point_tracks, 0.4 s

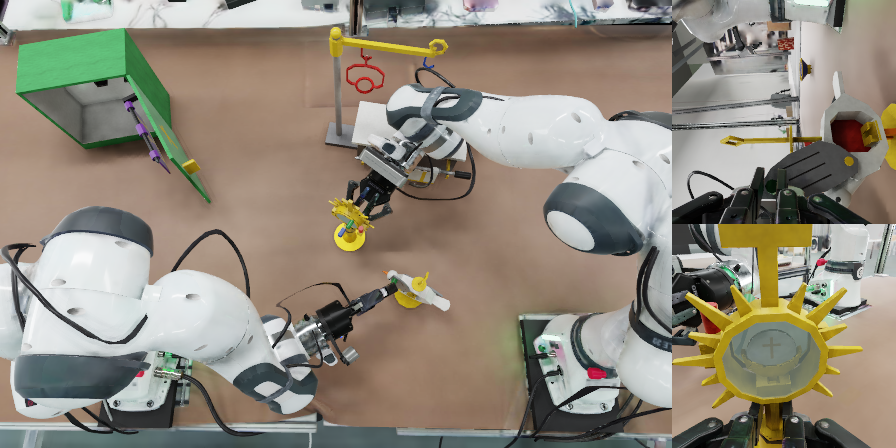R 39 -6 991, -59 80 14, -77 -60 23, 17. L 121 145 902, 88 -46 14, 0 28 96, 11. Camera 1051, -2 -32 -95
0: (380.9, 182.1, 0.975)
1: (357.4, 226.1, 0.987)
2: (345.9, 217.2, 0.995)
10: (343.1, 314.9, 0.886)
11: (389.0, 289.4, 0.917)
12: (390.8, 287.6, 0.887)

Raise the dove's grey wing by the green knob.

0: (380.8, 182.1, 0.975)
1: (354.8, 224.1, 0.989)
2: (348.5, 219.2, 0.994)
10: (336.7, 312.9, 0.888)
11: (382.7, 287.5, 0.916)
12: (383.8, 286.1, 0.897)
